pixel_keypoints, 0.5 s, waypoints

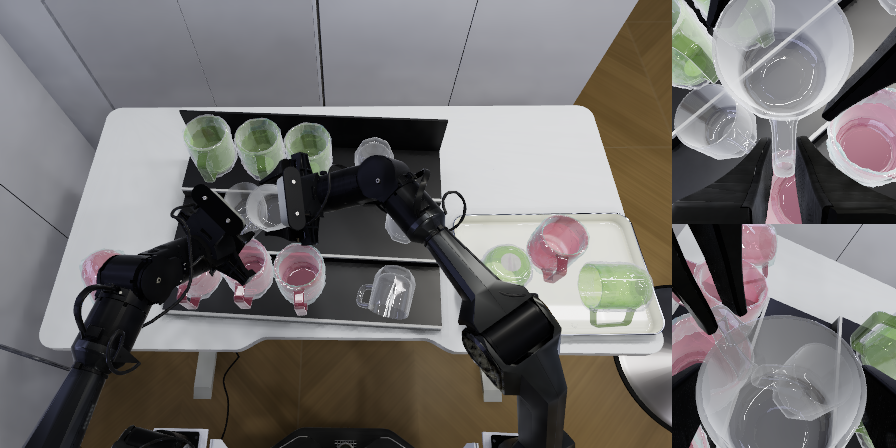R -107 -28 756, -81 16 57, -12 -99 11, 80. L -151 16 740, 37 -22 90, 72 68 -13, 13. Camera 881, -2 -46 -89

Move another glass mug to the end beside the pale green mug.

R494452493438527491431420493 L360547502411523504403510502
